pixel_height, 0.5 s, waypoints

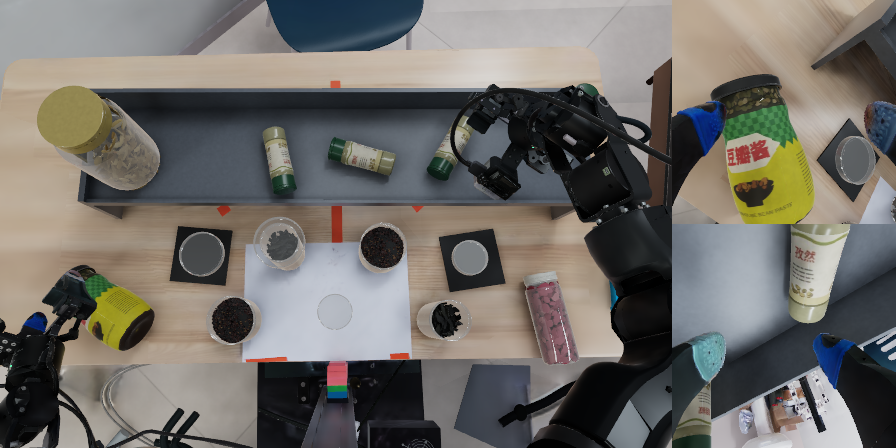R 233 663 277, -11 94 33, -84 -26 47, 61. L -429 705 37, -25 61 75, 69 -43 58, 94. Camera 848, -1 98 20, 100 1 0

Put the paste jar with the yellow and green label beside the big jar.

R472135192487498509501 L071307088482477481501
